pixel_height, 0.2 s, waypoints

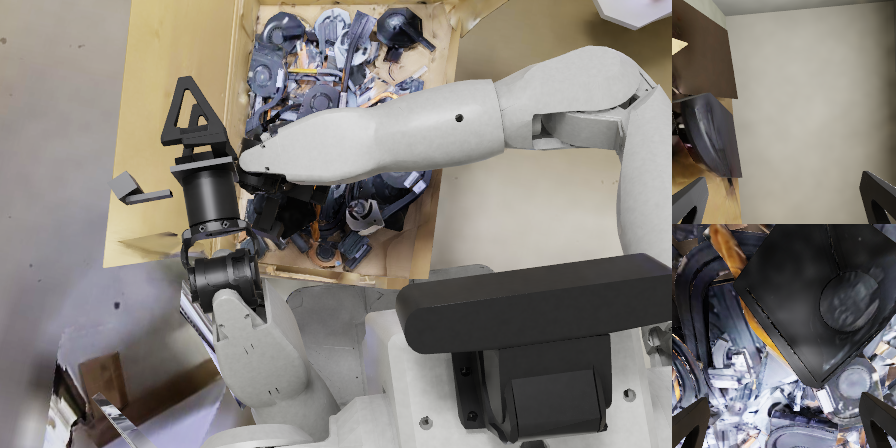R -61 1115 179, 21 98 6, -93 18 32, 89. L -162 766 211, -19 3 98, 7 -100 5, 89. Camera 1222, 0 100 9, 100 0 0

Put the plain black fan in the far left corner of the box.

R319171143500501501501 L194101457500500501500
